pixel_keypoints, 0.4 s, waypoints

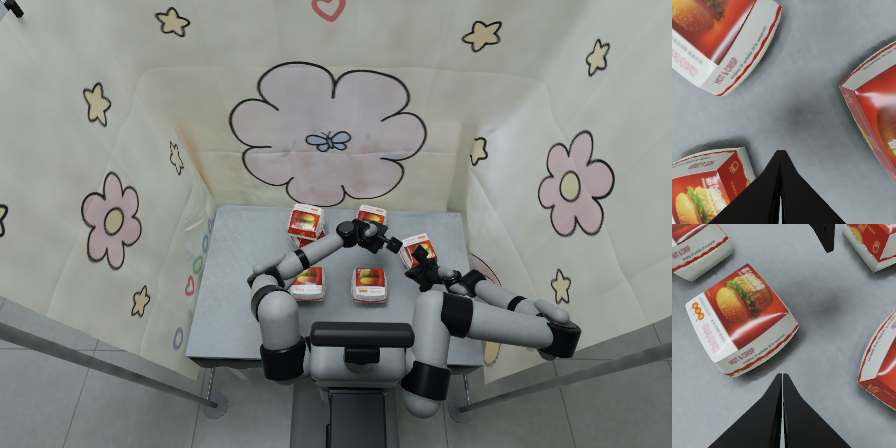R 244 170 1285, -66 7 75, 58 -58 57, 1. L 156 81 1357, 36 47 81, -54 81 -23, 0. Camera 1326, 0 -51 -86

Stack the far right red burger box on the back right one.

R627527536600540543603530544 L553521484558538494559526496
